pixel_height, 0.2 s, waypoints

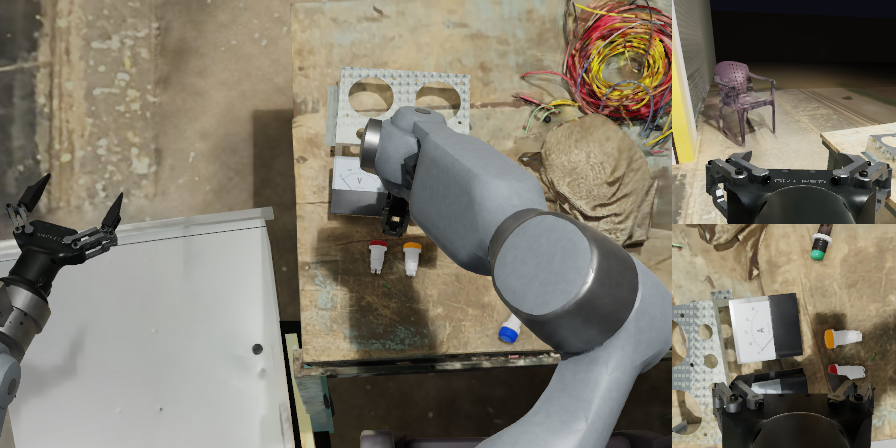R 93 1150 462, 1 98 18, -21 18 -96, 87. L -330 1017 431, 27 26 93, 96 -1 -27, 102. Camera 1227, 0 94 34, 100 0 0

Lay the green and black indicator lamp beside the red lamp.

R440215077497512517463
